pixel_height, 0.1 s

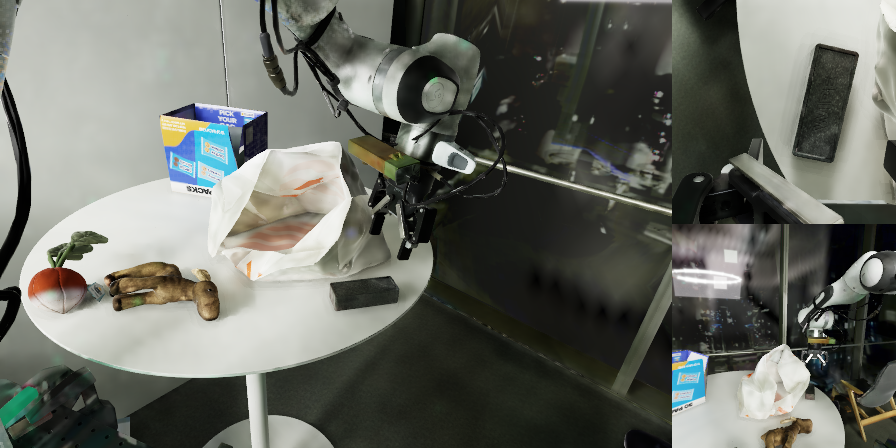R 109 361 632, -20 98 -8, -45 -2 89, 87. Camera 484, 2 45 89, 100 -5 0

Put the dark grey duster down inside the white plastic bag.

R392255097497511508500
